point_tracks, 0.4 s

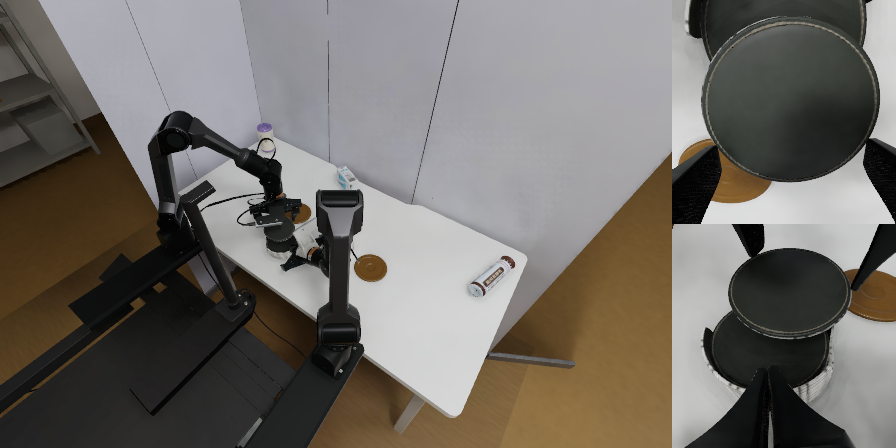R -143 77 1065, -63 -13 77, 70 -53 48, 0. L -197 -15 1116, -6 57 82, -98 15 -17, 95. Camera 890, 0 -67 -74
0: (313.0, 255.4, 0.972)
1: (289.4, 249.7, 1.060)
2: (294.1, 246.2, 1.069)
10: (274.5, 197.2, 1.017)
11: (260.7, 222.1, 1.106)
12: (294.8, 217.2, 1.125)

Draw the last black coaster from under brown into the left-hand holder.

0: (313.0, 255.4, 0.972)
1: (289.3, 249.7, 1.060)
2: (294.1, 246.2, 1.069)
10: (274.1, 197.9, 1.015)
11: (263.2, 222.4, 1.106)
12: (292.8, 217.9, 1.122)
